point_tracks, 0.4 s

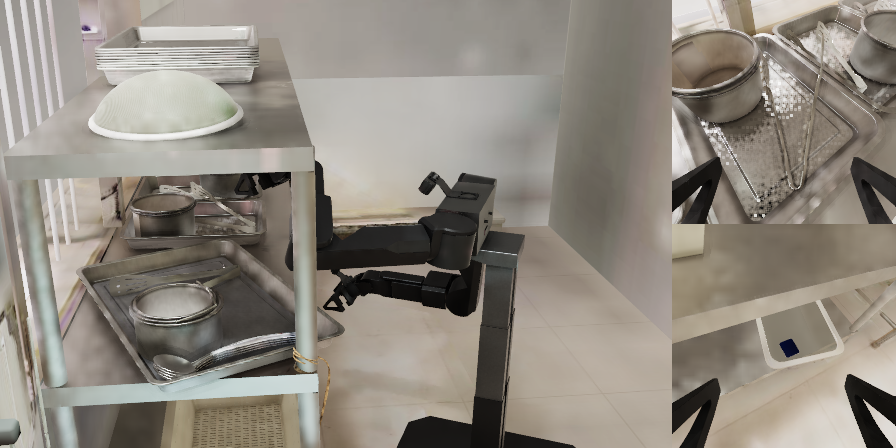R -15 259 2587, -75 39 54, 34 -46 82, 100. L -231 -103 2017, -72 35 60, 52 -30 80, 100. Base. Camera 740, 0 -94 -34
0: (358.2, 286.8, 2.522)
1: (325.6, 308.4, 2.538)
2: (337.6, 289.6, 2.636)
10: (280.3, 168.2, 1.945)
11: (263.6, 180.2, 2.065)
12: (236.3, 191.6, 1.969)
base: (0.000, 0.000, 0.000)

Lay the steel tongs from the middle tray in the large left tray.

0: (358.2, 286.8, 2.522)
1: (325.6, 308.3, 2.538)
2: (337.6, 289.6, 2.636)
10: (280.2, 168.2, 1.945)
11: (263.5, 180.3, 2.065)
12: (236.3, 191.6, 1.969)
base: (0.009, 0.002, -0.007)
